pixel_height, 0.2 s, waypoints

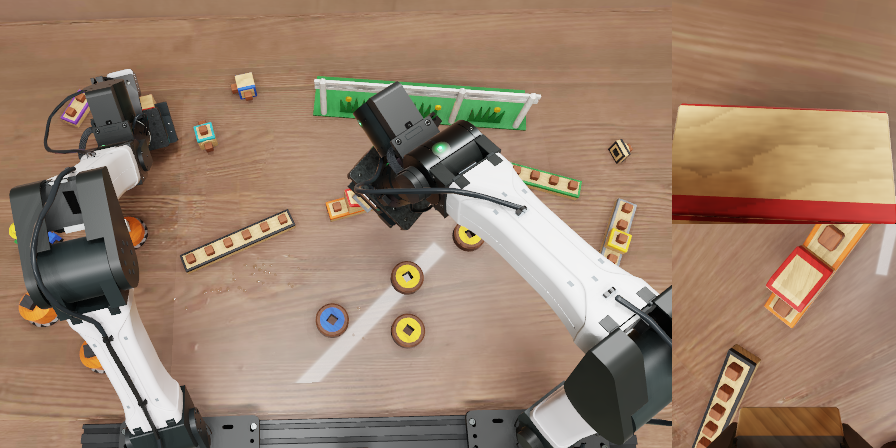R 48 735 302, -28 93 23, 71 37 -60, 31. L -347 888 505, -19 70 69, 97 0 26, 79. Camera 903, 0 94 33, 100 0 0

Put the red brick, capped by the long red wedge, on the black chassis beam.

R371194167500500500469 L139122016500500501499
